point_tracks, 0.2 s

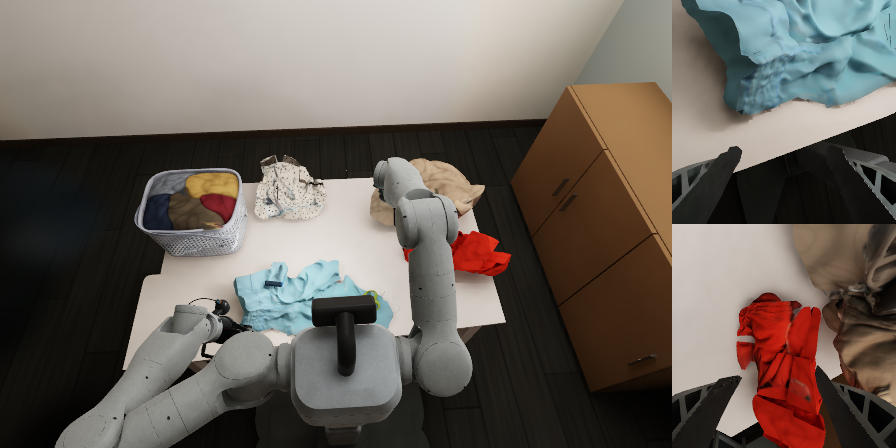R 248 -15 1298, 33 46 82, 43 -85 30, 62. L -287 328 1185, 30 31 90, 95 -2 -31, 70. Camera 1309, 0 -54 -84
0: (403.3, 201.4, 1.199)
1: (405.5, 230.2, 1.286)
2: (414.7, 209.3, 1.311)
10: (219.5, 329.0, 1.077)
11: (255.0, 332.8, 1.171)
12: (229.0, 330.7, 1.199)

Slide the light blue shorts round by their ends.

0: (395.6, 204.0, 1.214)
1: (399.2, 232.0, 1.300)
2: (405.1, 210.8, 1.329)
